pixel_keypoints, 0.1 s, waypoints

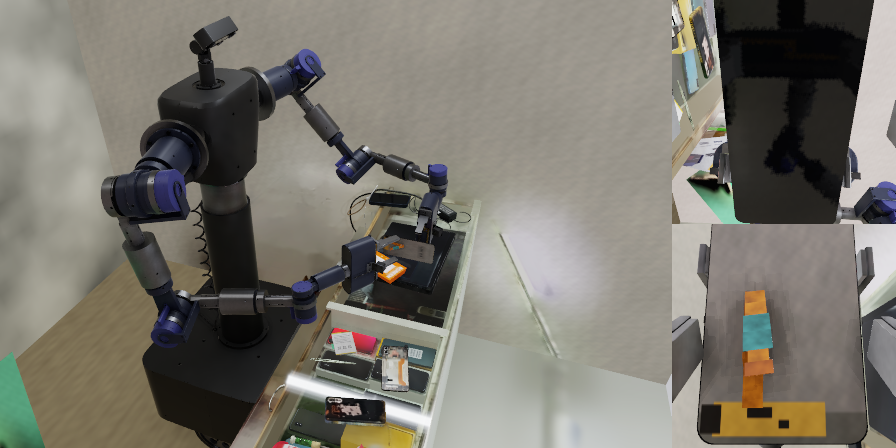R 167 74 1543, 83 -32 46, 0 83 56, 70. L 240 60 1564, -34 54 -77, -1 -82 -58, 89. Camera 1141, 0 -83 -56

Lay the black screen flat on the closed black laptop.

R525557504558519511556552503 L600471504593499514592530522
